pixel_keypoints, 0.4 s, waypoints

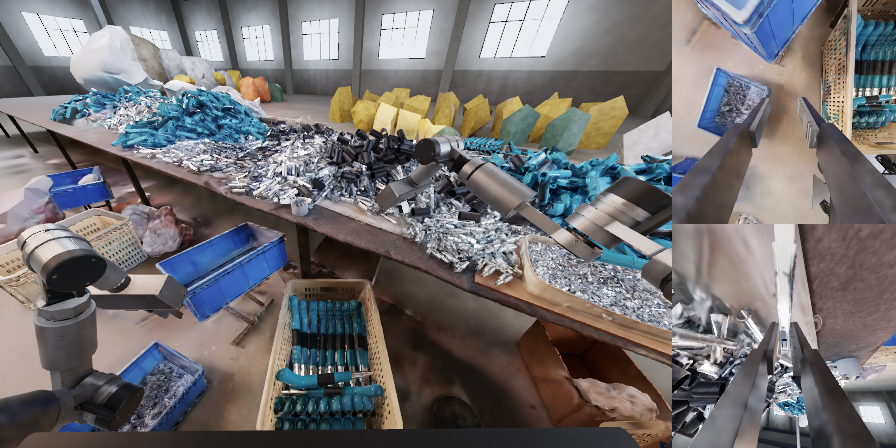R 152 -41 765, -34 42 84, -81 32 -49, 10. L -402 221 551, -1 64 77, 100 0 1, 28. Base. Camera 441, 1 -83 -56

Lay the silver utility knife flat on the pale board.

R565460511547485507542488513 L304606499348635500326635500 B500500500
